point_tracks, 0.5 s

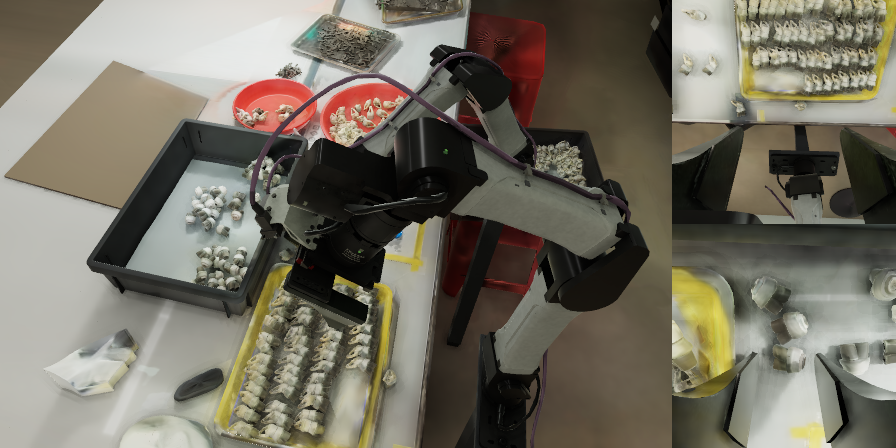R -49 52 1101, -55 42 72, 21 -77 61, 48. L 5 85 691, -45 50 74, 20 -75 63, 87. Camera 908, -1 -64 -77
0: (344.9, 225.0, 1.015)
1: (307.9, 263.0, 1.081)
2: (315.9, 236.4, 1.122)
10: (388.7, 246.2, 0.603)
11: (347.4, 257.0, 0.725)
12: (331.0, 326.1, 0.658)

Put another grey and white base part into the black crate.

0: (345.9, 223.6, 1.013)
1: (311.1, 254.6, 1.090)
2: (314.9, 241.9, 1.110)
10: (388.8, 246.2, 0.602)
11: (347.5, 256.9, 0.725)
12: (331.0, 326.0, 0.658)
